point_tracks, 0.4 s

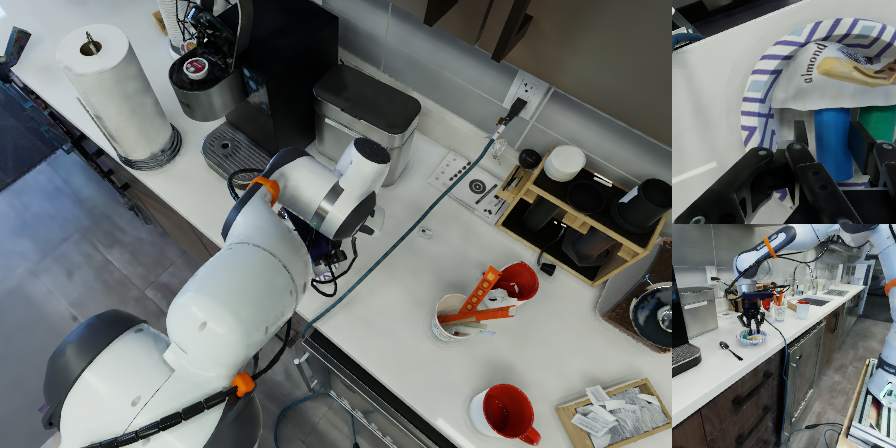R -46 70 976, -31 56 76, -47 -79 39, 36. Camera 944, 0 -45 -89
0: (332.0, 225.0, 0.885)
1: (321.6, 265.0, 0.965)
2: (310.4, 244.9, 0.987)

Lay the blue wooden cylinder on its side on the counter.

0: (330.6, 229.7, 0.903)
1: (320.6, 268.8, 0.983)
2: (309.9, 248.8, 1.006)
